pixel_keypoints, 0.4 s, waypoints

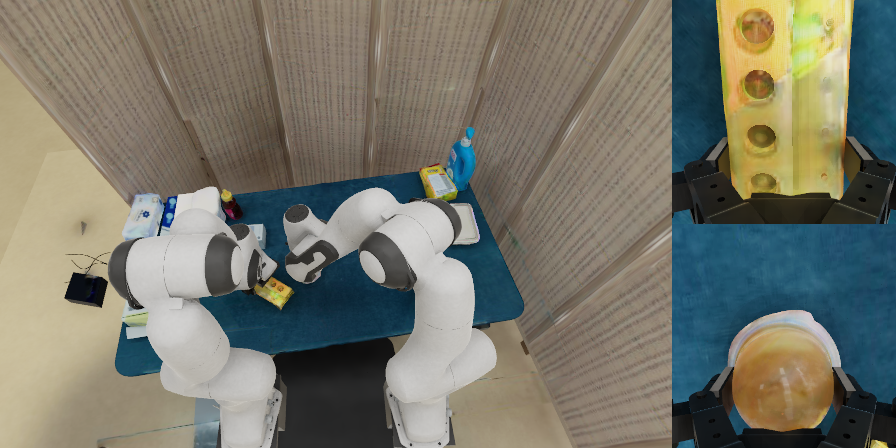R -101 153 1285, 2 56 83, 4 83 -56, 62. L -265 207 1279, 3 56 83, -53 71 -47, 71. Camera 1209, -3 -56 -83

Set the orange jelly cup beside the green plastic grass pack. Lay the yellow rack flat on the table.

R514549482513567475515582492 L460585466462619474465598464
